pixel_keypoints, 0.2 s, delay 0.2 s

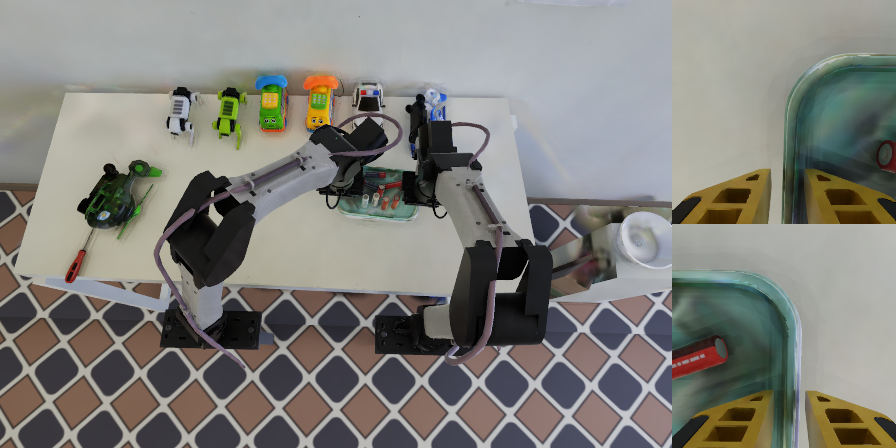R 185 -65 849, 1 9 100, 100 8 -2, 15. L 7 -87 856, 0 8 100, 100 8 -1, 15. Camera 855, 0 -32 -95

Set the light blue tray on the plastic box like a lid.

R596441483573451486593454486 L504426483515442485494440486
